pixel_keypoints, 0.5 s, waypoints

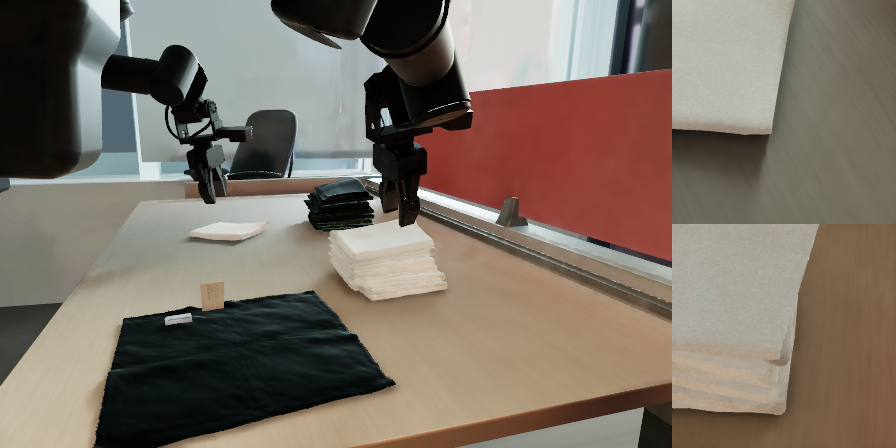R 107 -21 771, 6 86 51, 42 44 -79, 46. L -300 -71 1121, 13 93 35, -25 37 -89, 47. Camera 296, 0 -98 -22

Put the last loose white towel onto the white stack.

R566363434546460438578483438 L372421530373496521388486521
